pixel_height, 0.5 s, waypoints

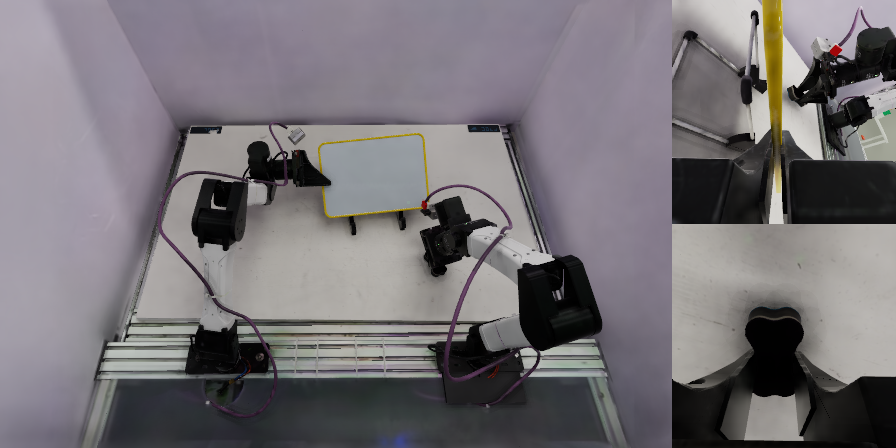R 254 926 434, -12 93 34, 96 2 30, 30. L -42 827 638, 100 -1 4, 2 -80 -60, 5. Camera 952, -2 86 51, 100 2 0

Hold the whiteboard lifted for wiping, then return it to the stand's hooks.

R436263021499502498493 L327180125500500500495
